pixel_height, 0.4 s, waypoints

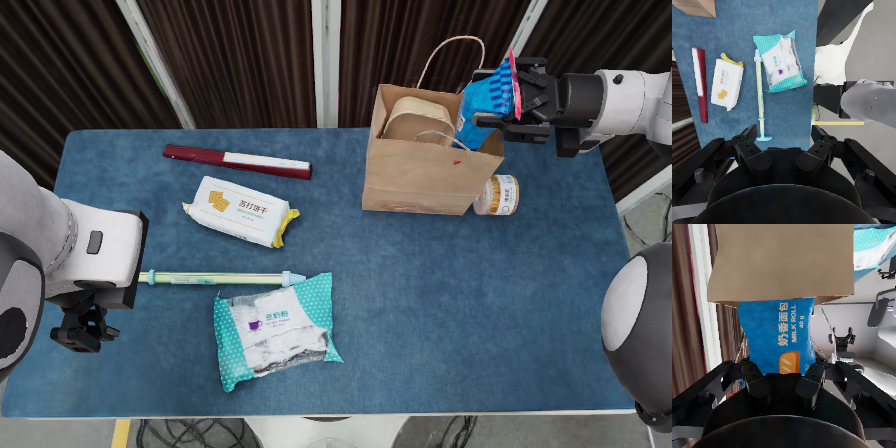R 218 543 433, -99 9 12, -12 0 -99, 68. L -264 553 138, -2 100 0, -1 0 -100, 85. Camera 869, 1 92 39, 100 -1 0

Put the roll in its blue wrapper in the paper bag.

R473110291500499500501
